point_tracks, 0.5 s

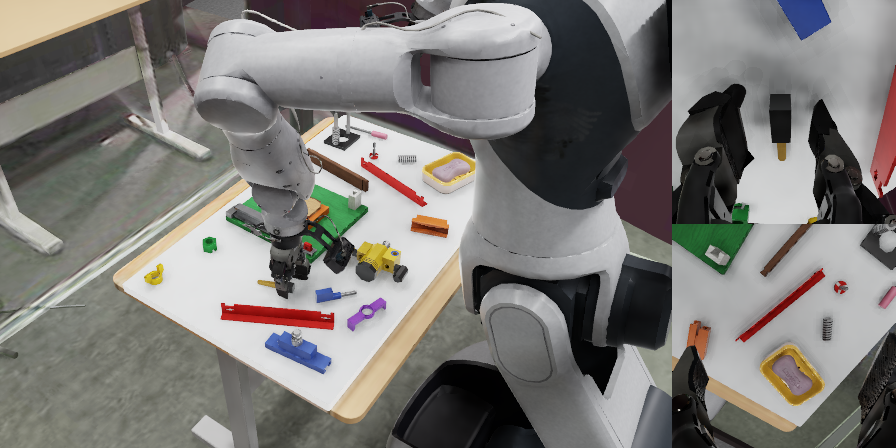R 120 -305 1340, -42 70 58, -1 -64 77, 109. L -93 117 1218, -1 77 64, -30 61 -74, 40. Camera 883, 0 -77 -64
0: (420.1, 31.7, 1.271)
1: (394.4, 95.5, 1.290)
2: (389.8, 67.5, 1.390)
10: (285.5, 237.5, 1.141)
11: (282.7, 294.9, 1.196)
12: (293.7, 273.9, 1.240)

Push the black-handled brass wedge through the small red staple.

0: (420.1, 31.8, 1.271)
1: (394.4, 95.5, 1.290)
2: (389.8, 67.5, 1.390)
10: (285.4, 238.0, 1.142)
11: (286.5, 288.2, 1.211)
12: (290.2, 281.2, 1.226)
